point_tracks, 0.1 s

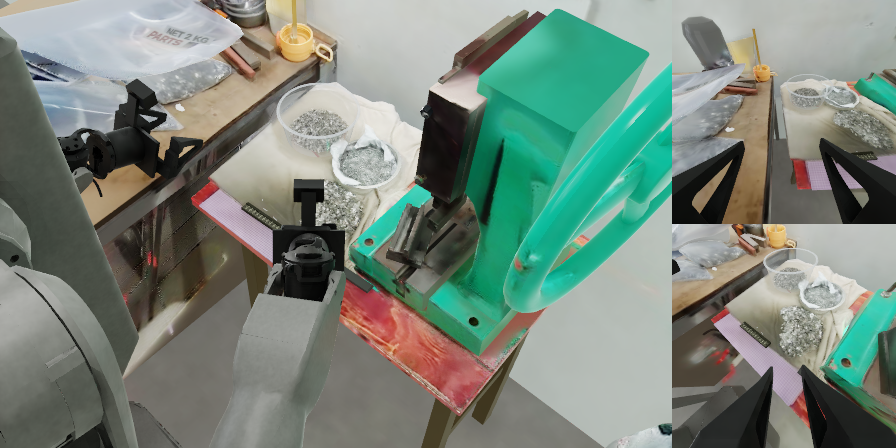R -42 19 1123, -4 -24 97, 100 1 4, 34. L -260 -152 1207, 63 -32 71, 73 55 -40, 89. Camera 1004, 1 -60 -80
0: (308.7, 259.1, 1.007)
1: (291.1, 236.3, 1.122)
2: (326.1, 236.6, 1.124)
10: (117.3, 149.3, 1.122)
11: (200.2, 148.5, 1.185)
12: (157.4, 115.3, 1.229)

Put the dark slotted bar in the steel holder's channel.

0: (317.0, 251.6, 1.022)
1: (291.5, 233.6, 1.135)
2: (325.9, 229.4, 1.140)
